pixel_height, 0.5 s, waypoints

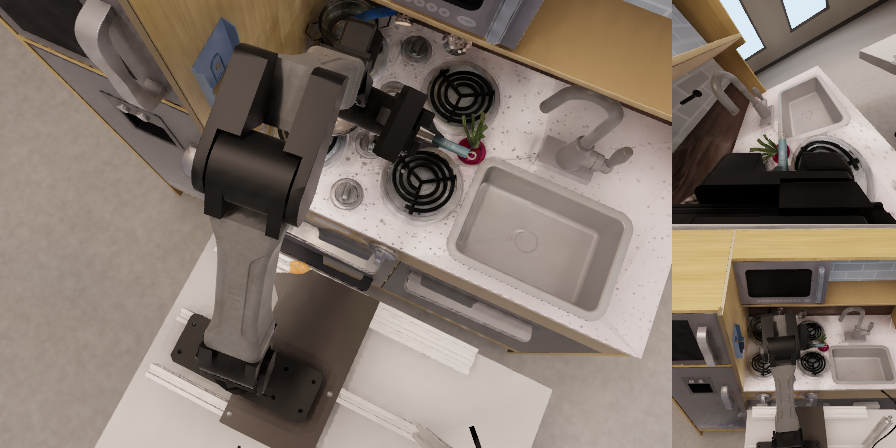R 149 744 313, 89 39 -26, -42 44 -79, 12. Camera 813, 0 97 23, 100 0 0

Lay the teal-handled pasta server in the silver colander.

R432142125505469492488
